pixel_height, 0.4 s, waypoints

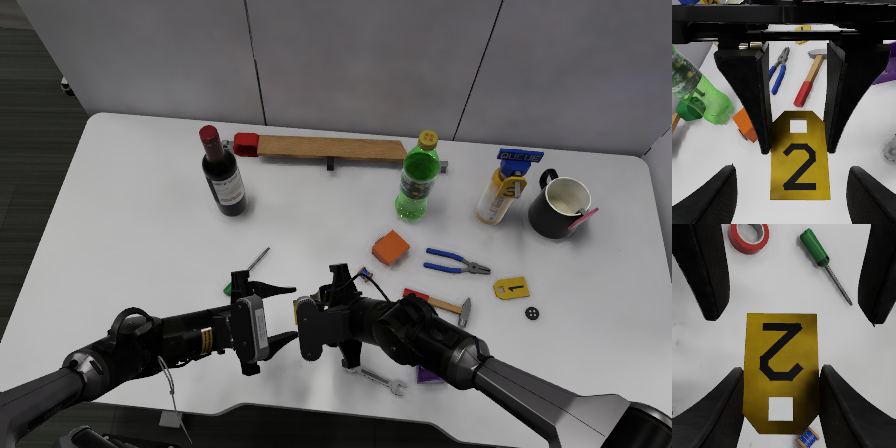R -22 783 255, -48 80 35, -11 -45 88, 37. L -71 765 247, 79 50 36, 11 46 -88, 60. Camera 938, 0 89 46, 100 0 0

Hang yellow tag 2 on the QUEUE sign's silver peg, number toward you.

R321311156500500500489 L272319182499500501501
